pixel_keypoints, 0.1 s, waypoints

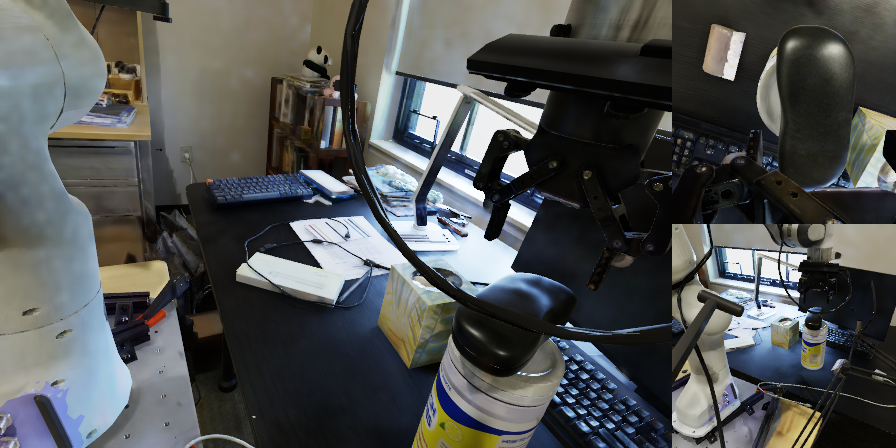R 184 34 340, -13 90 42, -64 -40 65, 88. Camera 455, 14 -89 -43

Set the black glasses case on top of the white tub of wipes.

R753356505766601500643514507
